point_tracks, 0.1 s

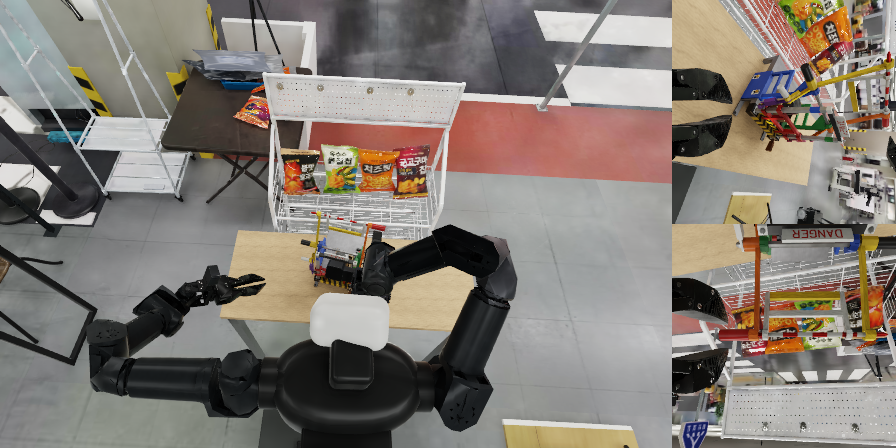R 124 41 1175, 14 -56 82, 12 -81 -57, 29. L -255 202 1294, 82 -8 57, 40 79 -46, 17. Camera 1408, 3 -52 -85
0: (373.6, 261.6, 1.077)
1: (374.3, 243.3, 1.190)
2: (377.2, 230.8, 1.161)
10: (227.9, 288.8, 1.227)
11: (263.8, 287.1, 1.286)
12: (260.5, 277.9, 1.303)

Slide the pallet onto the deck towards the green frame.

0: (385.7, 259.2, 1.061)
1: (385.4, 240.9, 1.173)
2: (388.7, 228.0, 1.144)
10: (227.9, 288.8, 1.227)
11: (263.7, 287.0, 1.286)
12: (260.5, 277.9, 1.303)
